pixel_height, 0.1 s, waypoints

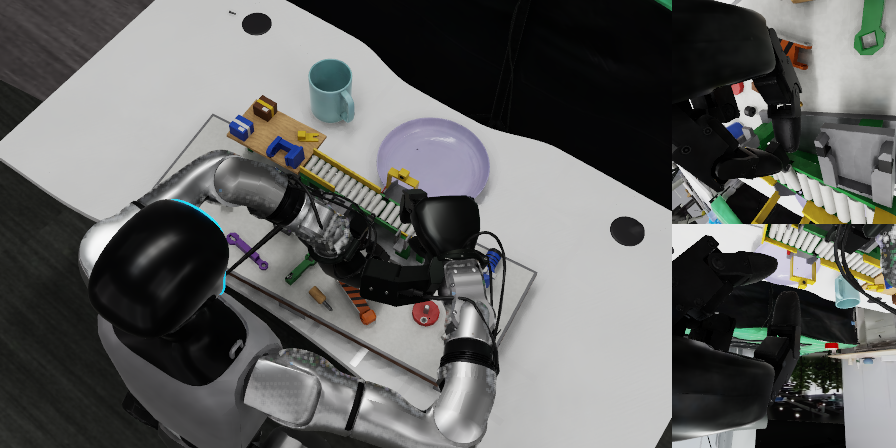R 107 1129 649, -27 87 42, -30 -49 82, 20, tips -9 71 130, -7 99 128, -48 45 62. L 51 1264 737, 61 25 75, 15 -97 20, 10, tips 6 -81 128, 9 -93 127, -40 -46 63. Camera 1383, 0 86 50, 100 0 0

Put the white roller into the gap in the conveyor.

R411229255500500500505t500501500i500499500 L368222118502502500490t500501500i500498501
